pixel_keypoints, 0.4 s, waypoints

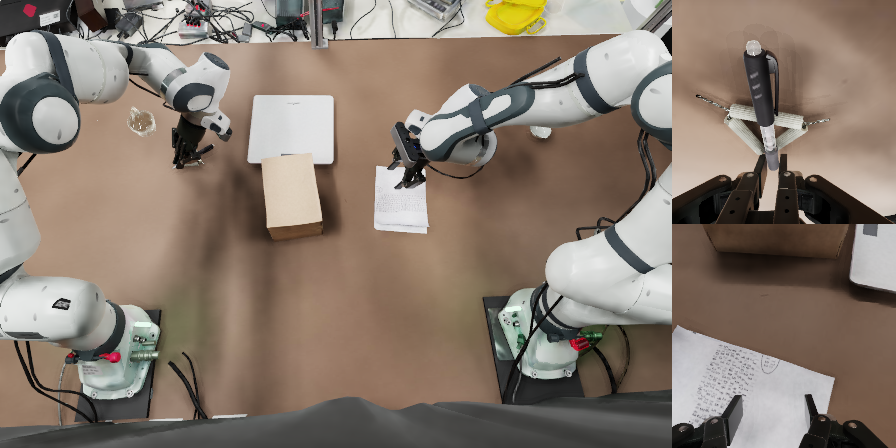R 173 -137 1141, -44 44 78, -26 -89 36, 61. L -473 -185 1173, -51 63 59, 58 75 -31, 16. Camera 1039, 1 -39 -92

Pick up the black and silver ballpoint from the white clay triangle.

R583395500562446501554415498 L356364500346414502343406498
